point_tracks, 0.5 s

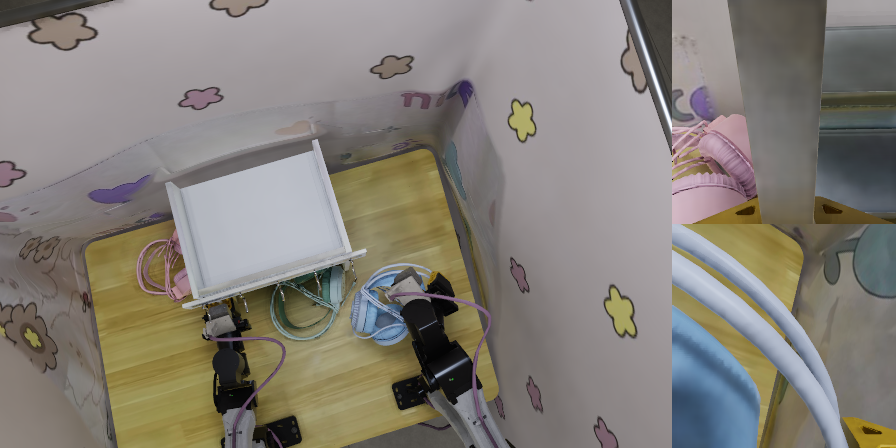R 196 122 1143, 9 -64 76, 71 -49 -51, 36. L -272 173 1246, -29 -89 35, 95 -30 5, 12. Camera 1442, 0 -18 -98
0: (429.6, 325.0, 1.052)
1: (417.2, 286.6, 1.157)
2: (437.8, 275.1, 1.129)
10: (231.2, 347.5, 1.204)
11: (226.3, 295.7, 1.247)
12: (213.0, 299.9, 1.245)

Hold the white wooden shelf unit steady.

0: (422.9, 345.9, 1.015)
1: (401.9, 293.0, 1.087)
2: (405.7, 288.2, 1.071)
10: (231.2, 347.5, 1.204)
11: (223.8, 296.5, 1.247)
12: (215.5, 299.1, 1.246)
